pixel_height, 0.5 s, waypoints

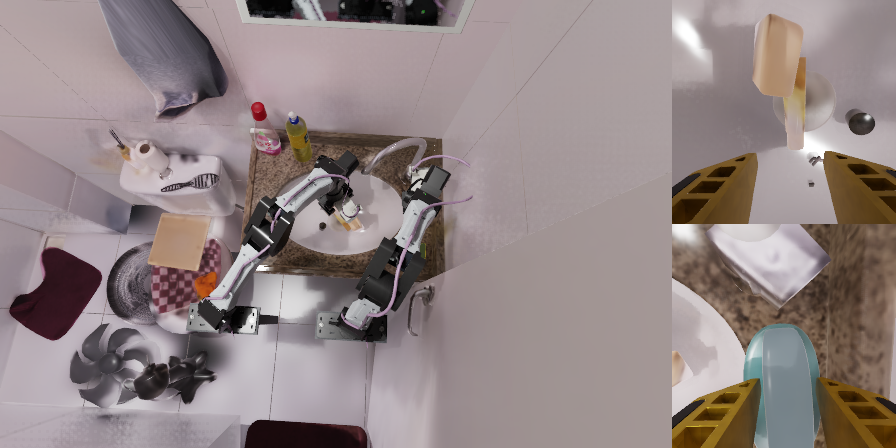R 254 1034 352, 17 92 35, 99 -17 -3, 40. L 8 1144 376, 13 99 -10, -75 3 -66, 49. Camera 1248, 0 97 26, 100 0 0

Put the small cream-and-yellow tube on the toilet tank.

R419200233499499500501 L337207102497501501499
